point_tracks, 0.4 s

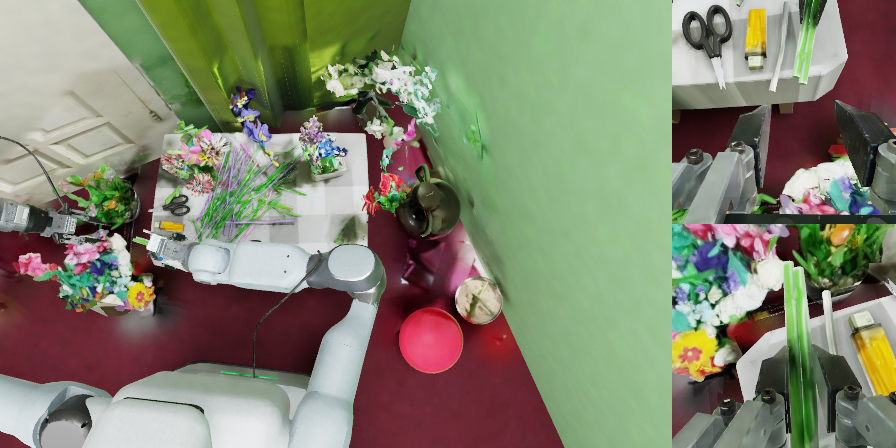R -478 61 1397, -65 -9 76, 30 -94 14, 15. L -600 22 1340, 66 19 73, -12 98 -15, 40. Camera 1441, 0 -15 -99
0: (177.5, 252.2, 1.306)
1: (156.8, 252.6, 1.395)
2: (161.4, 240.2, 1.400)
10: (55.7, 223.9, 1.253)
11: (102.4, 243.9, 1.336)
12: (106.6, 221.3, 1.345)

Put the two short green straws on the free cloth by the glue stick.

0: (180.9, 251.0, 1.341)
1: (161.2, 250.2, 1.430)
2: (165.1, 239.9, 1.434)
10: (55.7, 223.8, 1.253)
11: (102.5, 243.9, 1.336)
12: (106.7, 221.1, 1.344)
